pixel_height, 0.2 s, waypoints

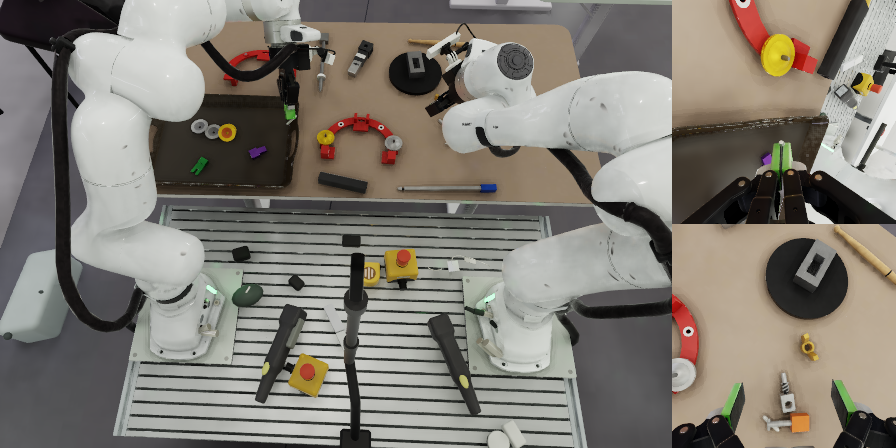R 264 966 771, -15 88 46, 81 -16 57, 88. L -125 986 742, 4 75 -67, 34 -64 -69, 5. Camera 1073, -1 91 41, 100 1 0

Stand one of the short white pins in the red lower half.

L299112087497520479496
